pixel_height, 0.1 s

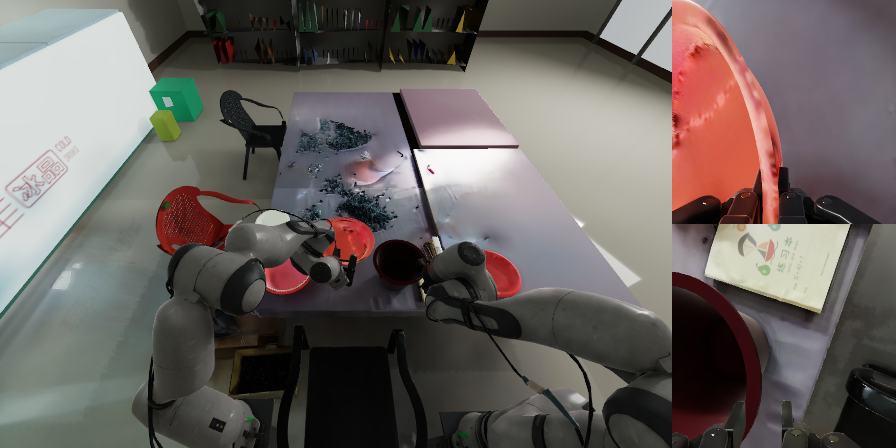R 309 904 500, -9 95 29, 29 31 -91, 30. L 8 1023 665, 16 77 61, -19 64 -75, 12. Camera 1096, 0 76 66, 100 0 0

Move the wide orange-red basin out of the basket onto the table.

R417279194502504502500 L337262075501500501489
